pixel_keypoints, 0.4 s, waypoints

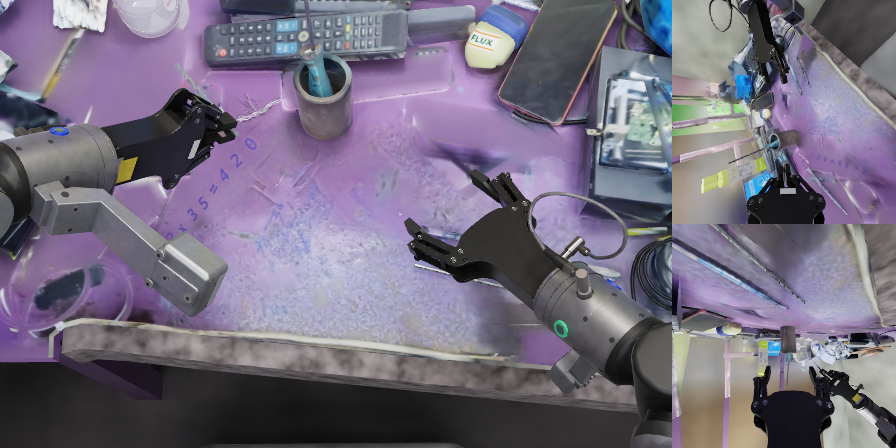R 103 -15 758, -53 -51 68, -80 57 -19, 69. L -100 -86 748, 61 -27 75, -38 73 57, 3. Camera 851, 1 -30 -95

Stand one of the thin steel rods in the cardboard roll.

R705584500653431501573519500 L284398492395355480396327485
